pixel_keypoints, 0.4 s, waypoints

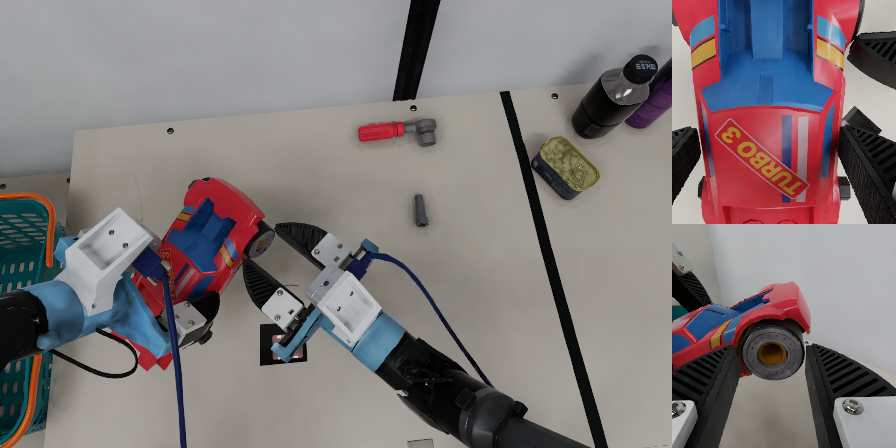R -81 32 561, -76 -58 28, 64 -72 25, 45. L -191 60 563, 39 -13 91, 76 61 -23, 94. Camera 723, -1 -33 -94

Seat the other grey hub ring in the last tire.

R509632501409575497454501505 L258616500363604509323547492
